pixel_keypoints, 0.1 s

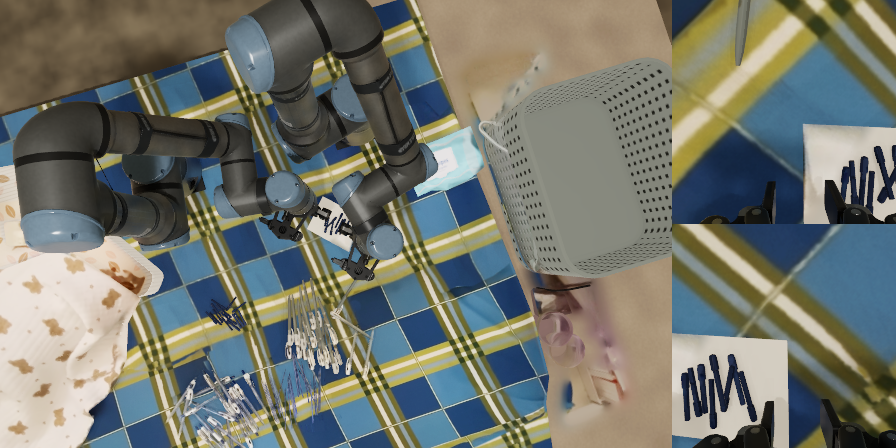R -65 -38 1461, 13 11 98, -89 -43 17, 36. L 61 34 1459, -14 -1 99, -90 -41 -13, 38. Camera 1493, 0 -5 -100

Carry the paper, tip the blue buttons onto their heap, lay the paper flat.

R467469502483484503468474501 L531521502515514503530524501
